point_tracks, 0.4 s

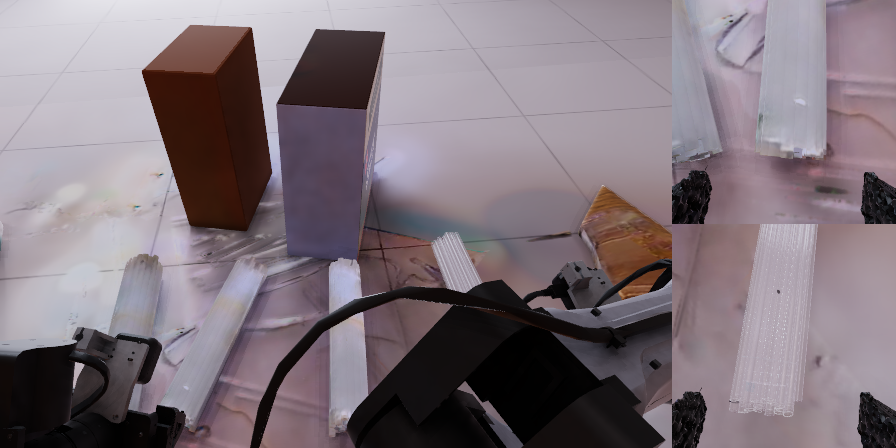R 240 156 548, -24 22 94, 96 -6 26, 77. L -205 208 514, 15 13 98, 98 12 -16, 73. Camera 585, -2 -74 -67
0: (631.4, 366.5, 0.435)
1: (508.4, 365.7, 0.535)
2: (579.6, 354.2, 0.561)
10: (68.8, 456.1, 0.397)
11: (186.4, 425.2, 0.507)
12: (107.5, 408.9, 0.522)

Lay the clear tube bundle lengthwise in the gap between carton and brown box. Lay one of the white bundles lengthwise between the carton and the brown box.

0: (626.2, 379.6, 0.437)
1: (502.5, 370.3, 0.537)
2: (571.5, 359.0, 0.565)
10: (77.9, 460.2, 0.402)
11: (195.4, 422.9, 0.511)
12: (118.8, 404.7, 0.528)
